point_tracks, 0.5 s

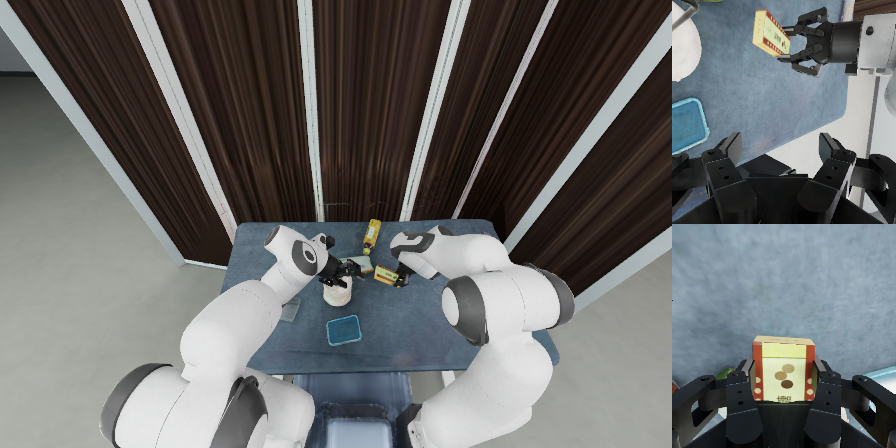R 247 221 1157, -34 59 73, -24 70 -68, 45. L 56 189 940, 70 48 53, 71 -46 -53, 69. Camera 1120, 0 -67 -75
0: (412.4, 263.8, 1.070)
1: (397.3, 271.7, 1.179)
2: (395.9, 284.9, 1.135)
10: (326.9, 266.4, 0.877)
11: (363.2, 276.1, 0.916)
12: (343.2, 285.5, 0.964)

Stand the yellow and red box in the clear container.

0: (412.2, 277.4, 0.967)
1: (386.3, 287.0, 1.047)
2: (386.6, 293.0, 1.030)
10: (326.9, 266.3, 0.877)
11: (363.1, 276.1, 0.916)
12: (343.2, 285.5, 0.964)
